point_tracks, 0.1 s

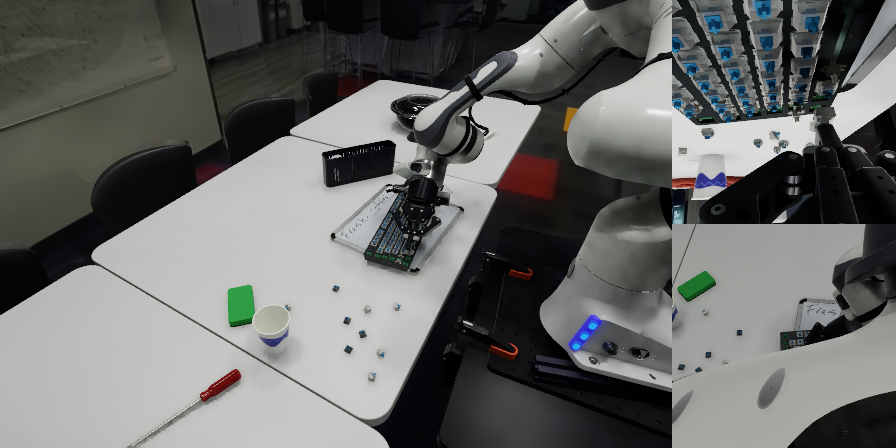R 185 54 953, -27 95 -15, 90 19 -40, 2. Camera 689, -2 -80 -60
0: (420.5, 200.6, 0.971)
1: (405.1, 244.6, 0.957)
2: (413.7, 246.5, 0.949)

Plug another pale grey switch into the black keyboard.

0: (419.8, 200.7, 0.971)
1: (404.9, 244.9, 0.957)
2: (412.7, 246.6, 0.949)
